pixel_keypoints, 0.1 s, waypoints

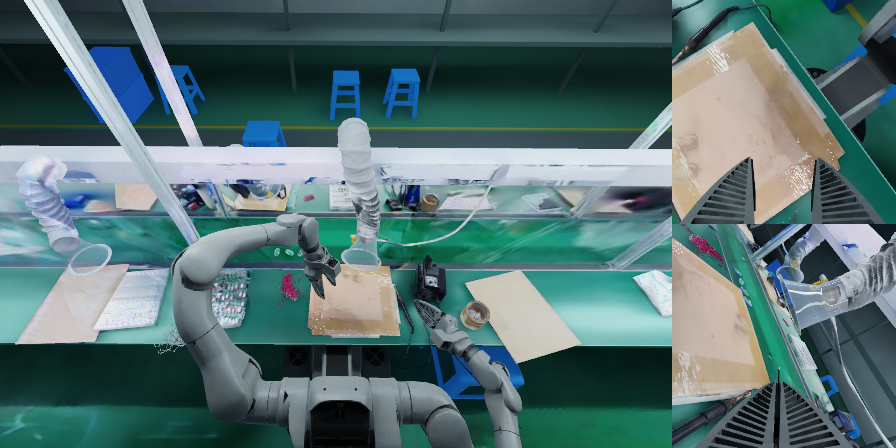R 317 307 1141, -50 -48 72, 38 -87 -32, 1. L -32 251 1122, 21 73 65, -57 63 -53, 60. Camera 1214, 0 -64 -77

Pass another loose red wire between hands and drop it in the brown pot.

R613651498590619500592616504 L484567500485610498499584503
